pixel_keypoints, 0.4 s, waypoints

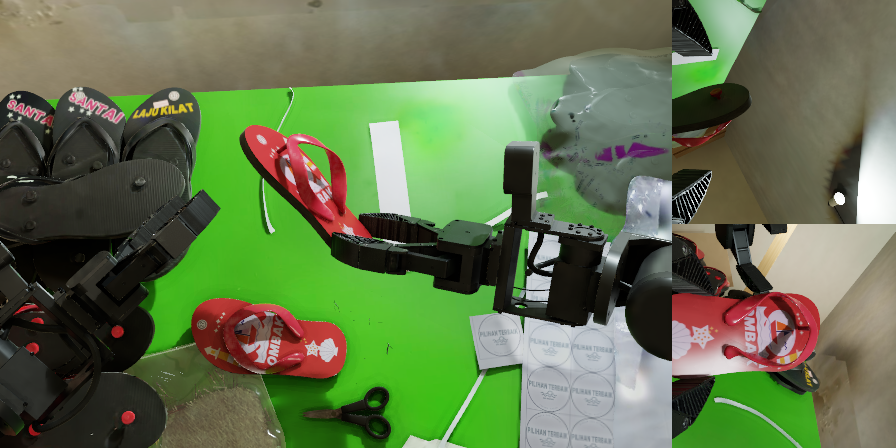R 16 11 709, -91 -17 38, 41 -27 87, 71. L -144 -28 653, 63 -69 34, 47 -1 -88, 95. Camera 848, 0 -31 -95

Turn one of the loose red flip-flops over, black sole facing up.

R617532475502488466522488459 L331602526420475493416495503
